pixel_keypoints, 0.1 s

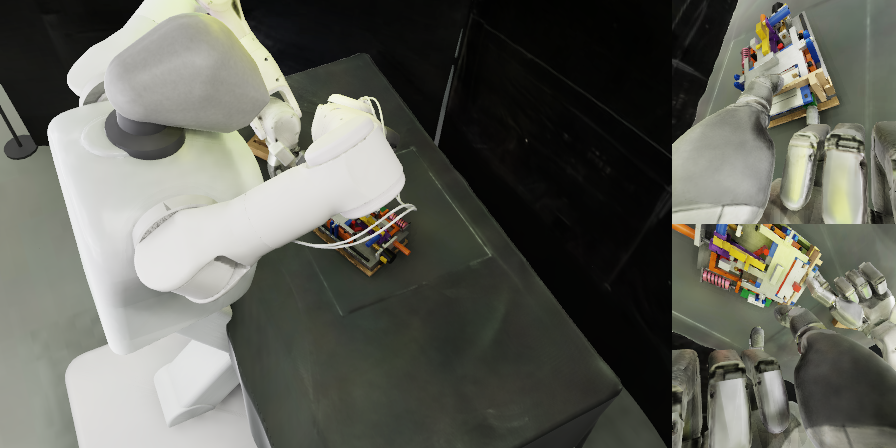R 62 -116 1361, -4 69 73, -86 35 -37, 24, tips -48 -79 197, -45 -110 197, -27 -77 97, -8 -80 92, 11 -86 81. L -37 -54 1478, 56 81 -18, -45 49 75, 44, tips -52 67 197, -52 122 197, -27 78 99, -5 79 94, 13 85 84. Camera 1223, 1 -61 -80

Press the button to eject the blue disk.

R533354500538414501519426499t500499500i500500500r500500500 L457406500480475498490456501
